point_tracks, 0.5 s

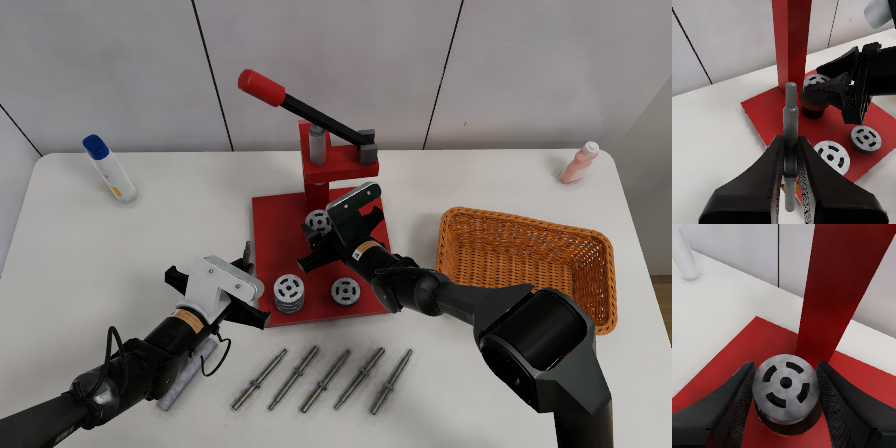R -28 -5 934, -54 -41 73, 80 -53 28, 48. L -142 69 822, 38 -48 79, 90 40 -19, 10. Camera 927, 0 -47 -88
0: (359.2, 252.3, 0.846)
1: (303.7, 231.5, 0.924)
2: (335.1, 210.7, 0.944)
10: (196.7, 317.8, 0.727)
11: (251.3, 273.2, 0.819)
12: (234.3, 265.1, 0.825)

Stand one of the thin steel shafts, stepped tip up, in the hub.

0: (359.9, 254.4, 0.859)
1: (315.4, 226.4, 0.943)
2: (326.5, 219.2, 0.950)
10: (210.3, 301.8, 0.749)
11: (262.0, 254.1, 0.833)
12: (251.0, 248.6, 0.838)
